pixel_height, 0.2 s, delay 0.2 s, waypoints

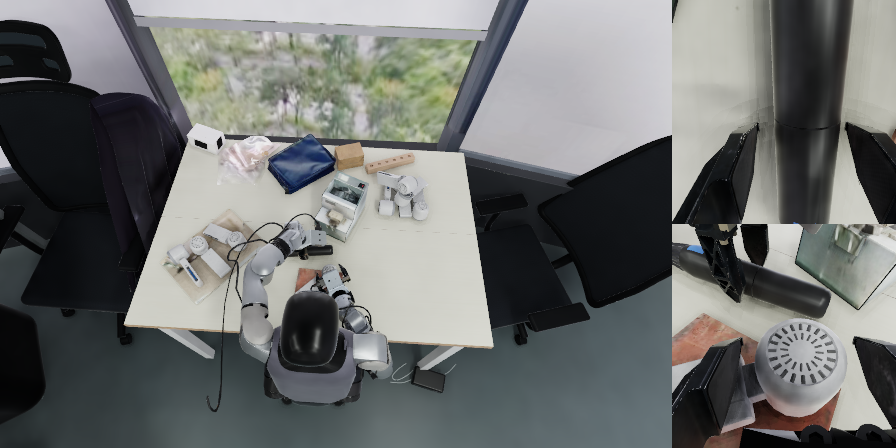R 3 1120 457, -28 39 88, 92 -16 37, 71. L -80 1158 548, 15 99 7, 6 6 -100, 52. Camera 1176, 2 87 49, 100 -2 0

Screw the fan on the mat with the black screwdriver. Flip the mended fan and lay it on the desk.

R329272055500500500499 L305251015500501500458
